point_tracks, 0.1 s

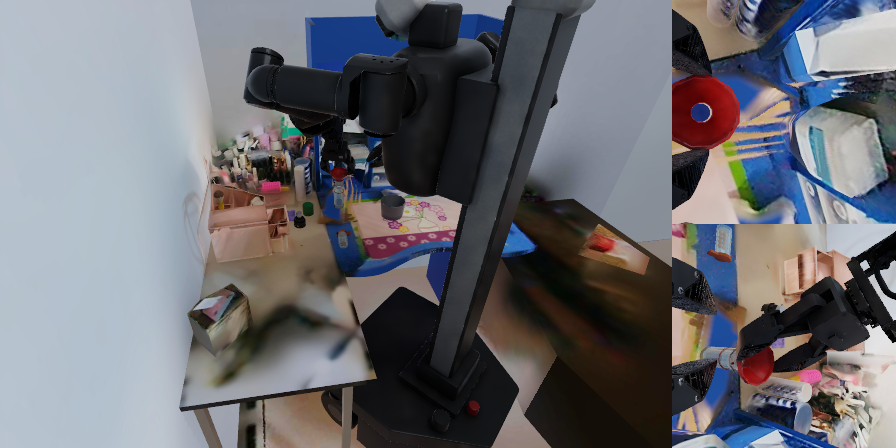R 124 -221 1332, -81 54 23, -16 -57 80, 41. L 12 -190 1384, 10 42 90, 98 11 -16, 66. Camera 795, 0 -81 -58
0: (398.9, 142.4, 1.305)
1: (372.6, 166.2, 1.308)
2: (368.6, 158.6, 1.357)
10: (335.9, 153.8, 1.276)
11: (350.5, 174.0, 1.377)
12: (327.9, 171.9, 1.391)

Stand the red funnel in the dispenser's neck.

10: (335.9, 153.8, 1.276)
11: (345.9, 173.6, 1.380)
12: (332.5, 172.4, 1.388)
